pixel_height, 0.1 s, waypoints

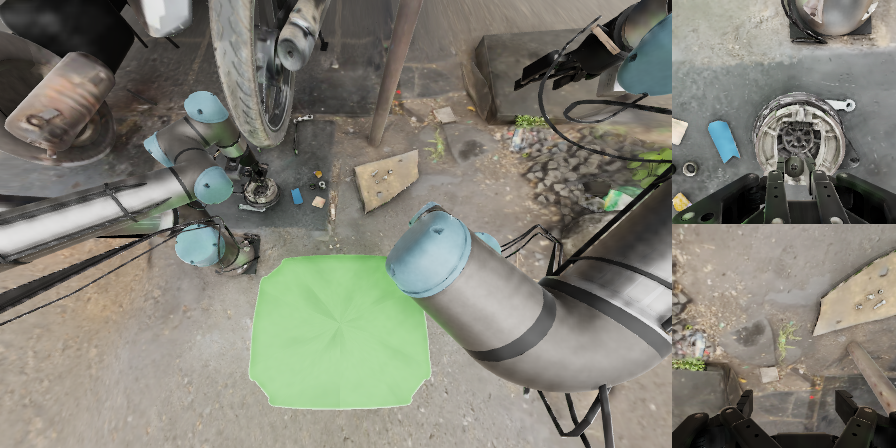R 486 331 470, 2 88 48, -100 2 0, 88. L -304 628 397, 0 100 1, -100 0 6, 25. Camera 744, -1 95 32, 100 1 0

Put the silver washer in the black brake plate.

L257184089500500500475
